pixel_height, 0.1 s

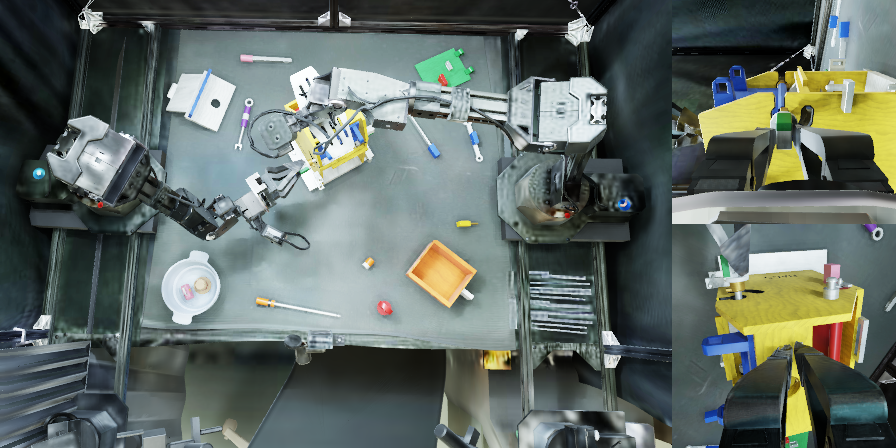R -31 837 347, -21 97 13, -47 -22 85, 0. L -66 930 299, 85 -1 53, 0 100 1, 12. Camera 1064, 1 98 19, 100 -1 0

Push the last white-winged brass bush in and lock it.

R317129212499500496500 L301165133500499500488
